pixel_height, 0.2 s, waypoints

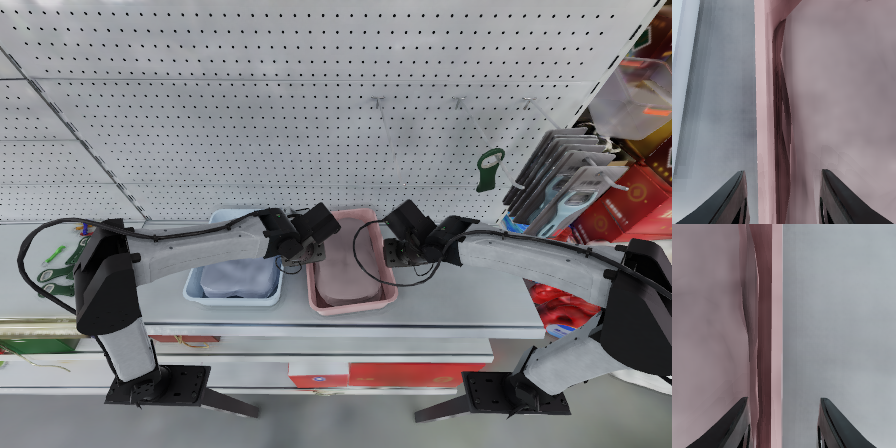R 148 613 380, -17 88 45, 98 12 14, 34. L -75 610 387, 6 87 48, 98 -14 13, 37. Camera 726, 0 79 62, 100 0 0

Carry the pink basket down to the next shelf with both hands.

R392253116501500501501 L308251116501499502499
